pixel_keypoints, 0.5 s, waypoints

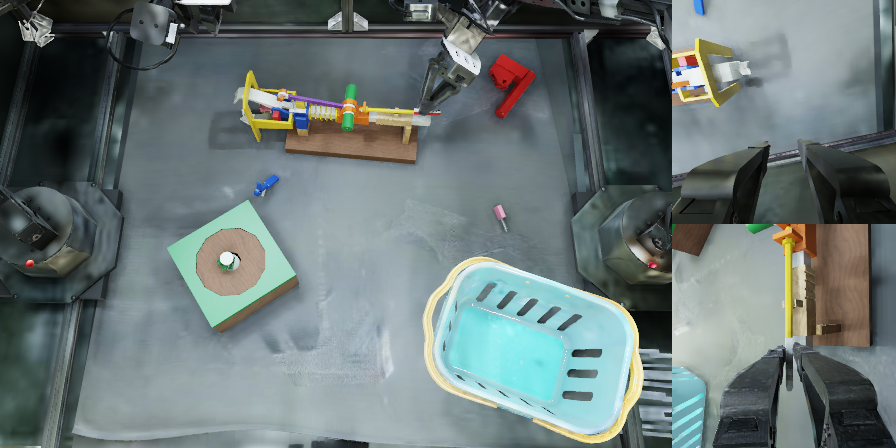R 138 -187 857, -52 67 53, 10 -57 82, 4. L -203 -301 830, 2 32 95, -97 -24 10, 24. Camera 862, -2 -32 -95

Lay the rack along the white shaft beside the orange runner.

R637247473586334504586322495 L347130500357205499382212500
